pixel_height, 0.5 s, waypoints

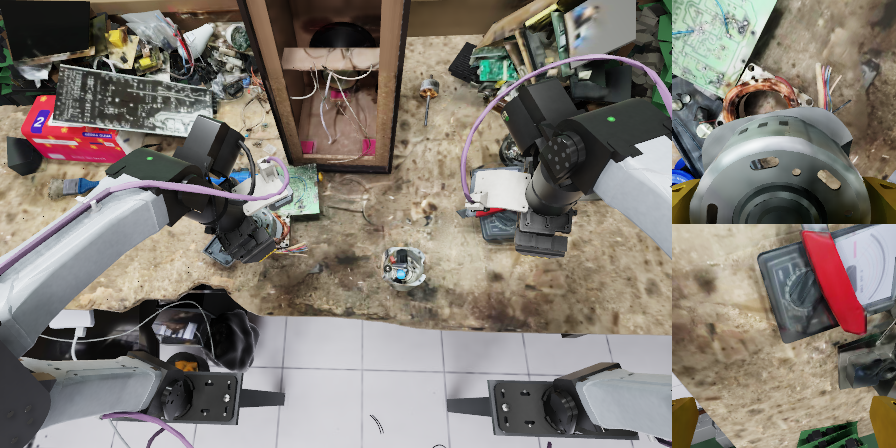R 262 555 259, 21 96 17, 20 -21 96, 86. L -180 607 271, 21 96 16, 54 2 -84, 73. Camera 726, -6 91 41, 100 7 0

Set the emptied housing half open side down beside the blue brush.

R537213171500500500499 L142211112496435501459
